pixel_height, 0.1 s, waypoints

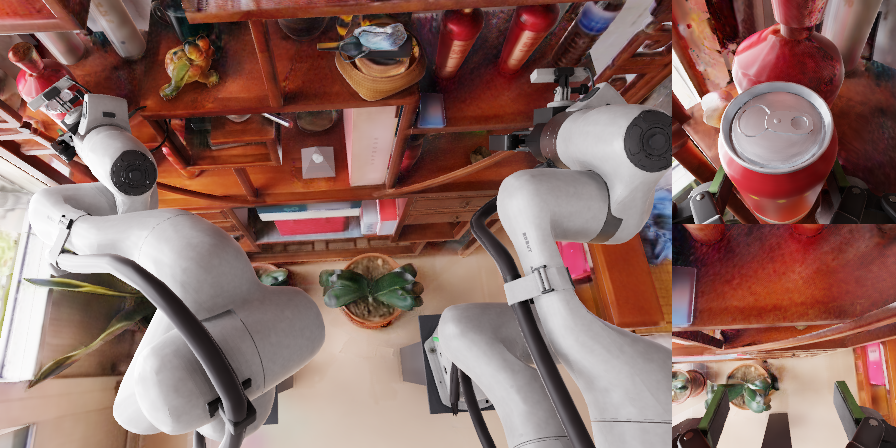R 342 712 413, -3 86 51, 100 -1 6, 91. L -541 743 482, -66 47 59, 66 -1 75, 79. Camera 1122, -1 95 32, 100 1 0

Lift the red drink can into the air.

L079121381500499501460
